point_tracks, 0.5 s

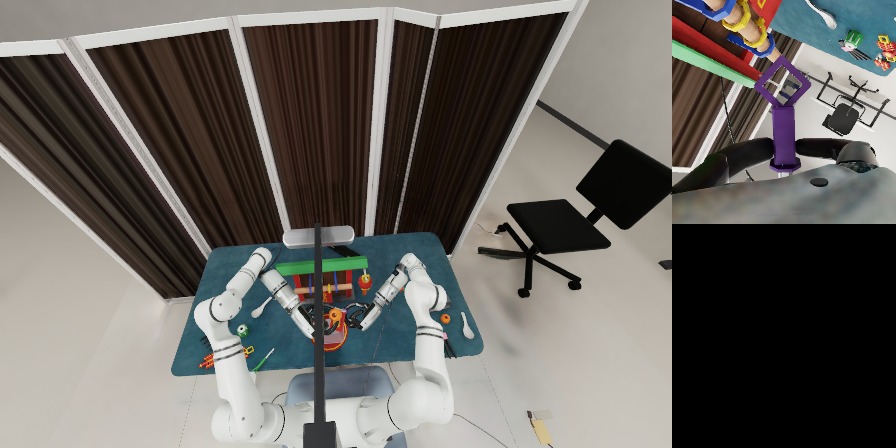R 32 326 974, -88 -13 46, -25 95 -21, 15, tips 2 106 105, -9 119 135, -14 82 80, -29 82 69, -48 84 66. L -6 295 848, 89 -13 45, 29 90 -32, 39, tips -4 94 115, 13 126 139, 14 82 76, 29 81 63, 47 85 58. Camera 1255, -4 -69 -73
0: (375.1, 321.2, 0.919)
1: (345.7, 306.8, 0.977)
2: (343.4, 316.3, 0.970)
3: (0.002, 0.106, 0.105)
4: (-0.009, 0.119, 0.135)
5: (-0.014, 0.082, 0.080)
6: (-0.029, 0.082, 0.069)
7: (-0.048, 0.084, 0.066)
10: (299.0, 326.0, 0.795)
11: (336.7, 324.2, 0.839)
12: (331.5, 305.7, 0.858)
13: (-0.004, 0.094, 0.115)
14: (0.013, 0.126, 0.139)
15: (0.014, 0.082, 0.076)
16: (0.029, 0.081, 0.063)
17: (0.047, 0.085, 0.058)

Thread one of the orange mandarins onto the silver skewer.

0: (374.9, 321.1, 0.918)
1: (345.0, 308.7, 0.975)
2: (343.7, 314.2, 0.971)
3: (0.002, 0.106, 0.106)
10: (300.1, 325.6, 0.803)
11: (335.7, 317.7, 0.854)
12: (333.9, 311.5, 0.860)
13: (-0.004, 0.093, 0.116)
